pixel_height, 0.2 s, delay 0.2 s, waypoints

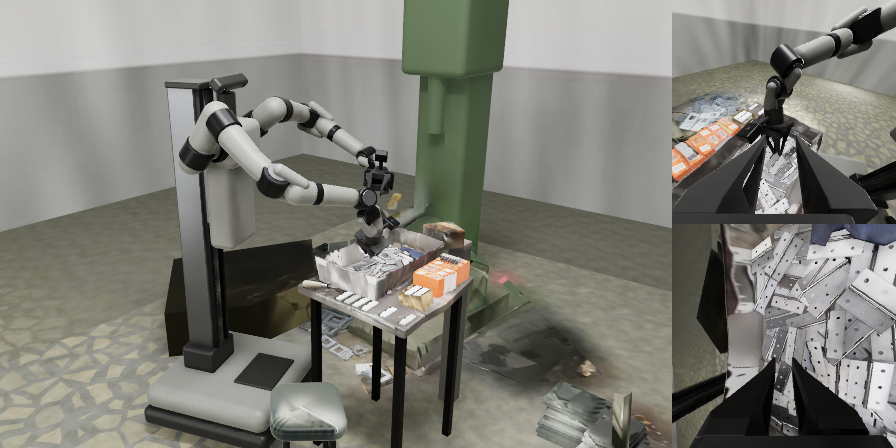R 111 759 1800, -5 82 57, 69 44 -57, 19. L 129 574 1885, -21 24 -95, -98 -9 20, 36. Camera 832, 0 34 94, 100 0 0

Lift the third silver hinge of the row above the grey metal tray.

R369240148491502490510 L375192258501500500501
